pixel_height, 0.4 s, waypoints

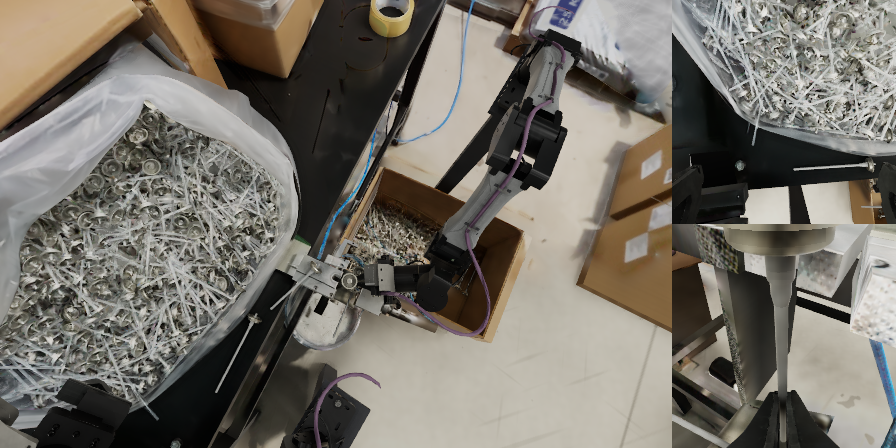R 38 824 71, -96 29 -2, -4 -7 100, 3. L -304 470 -122, -41 88 26, 52 -1 86, 90. Camera 783, 0 97 24, 100 0 0

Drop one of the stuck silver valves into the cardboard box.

R381260013497493494497
